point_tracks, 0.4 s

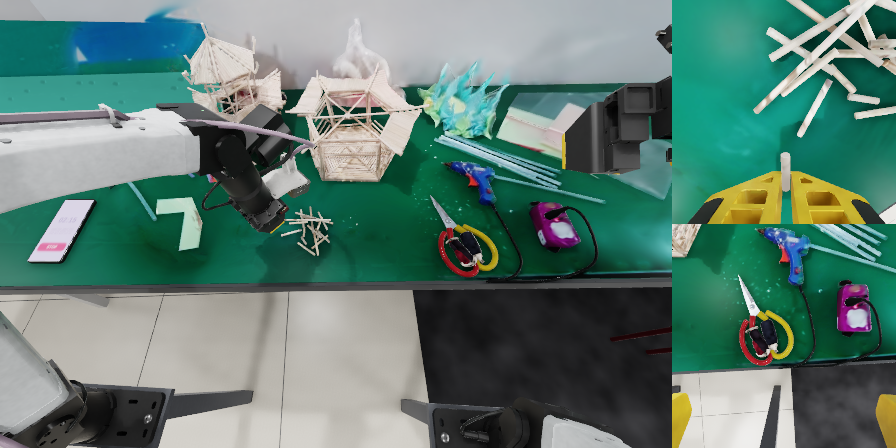R 294 -69 274, 7 5 100, 100 2 -7, 94. L -130 -6 551, 10 41 90, 67 64 -37, 3. Camera 528, -3 -50 -86
0: (844.9, 90.5, 0.155)
1: (570.9, 155.0, 0.278)
2: (693.4, 155.6, 0.271)
10: (247.7, 189.2, 0.443)
11: (274.6, 224.6, 0.547)
12: (267.8, 217.2, 0.555)

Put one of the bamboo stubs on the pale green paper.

0: (845.1, 90.4, 0.155)
1: (573.0, 154.8, 0.278)
2: (691.2, 155.4, 0.271)
10: (213.9, 184.0, 0.462)
11: (243.3, 221.1, 0.565)
12: (238.2, 214.8, 0.573)
